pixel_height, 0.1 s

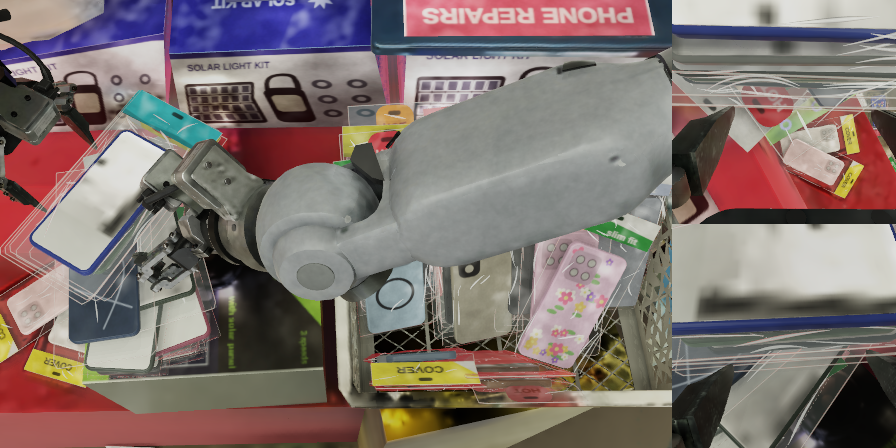R -191 685 302, -61 72 33, 47 -1 88, 88. L -296 680 355, 32 93 -18, -47 0 -88, 88. Camera 1123, 0 92 40, 100 0 0

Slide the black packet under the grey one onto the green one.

R155221439500501503500 L076177438500503499500
